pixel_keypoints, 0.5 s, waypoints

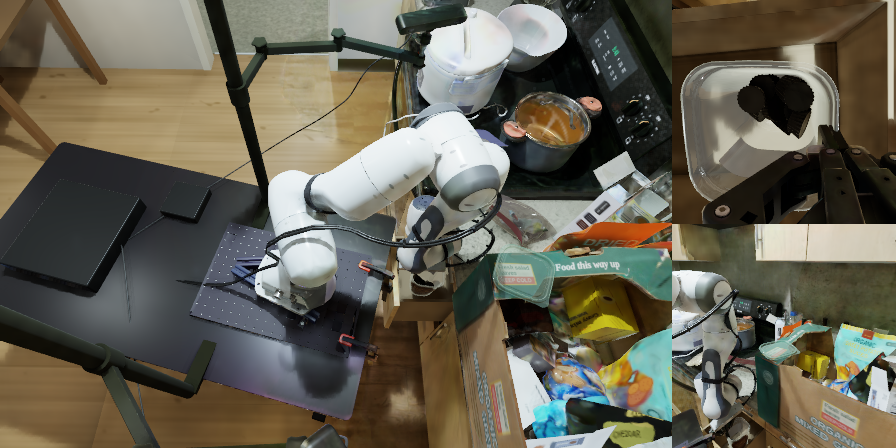R 263 155 1331, 6 63 78, -99 -4 11, 1. Camera 1513, 0 -48 -88

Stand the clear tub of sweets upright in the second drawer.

R580545519580573519577573518
